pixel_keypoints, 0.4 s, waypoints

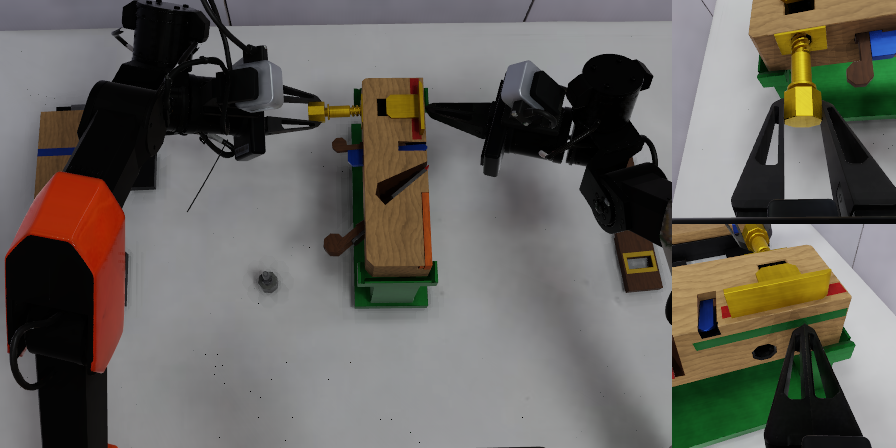R 111 -126 849, -95 -22 24, 29 -91 29, 0. L -28 -124 843, 88 0 47, 4 100 -7, 22. Camera 913, 0 -30 -95

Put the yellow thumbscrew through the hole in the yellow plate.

L395323497497346498497320496
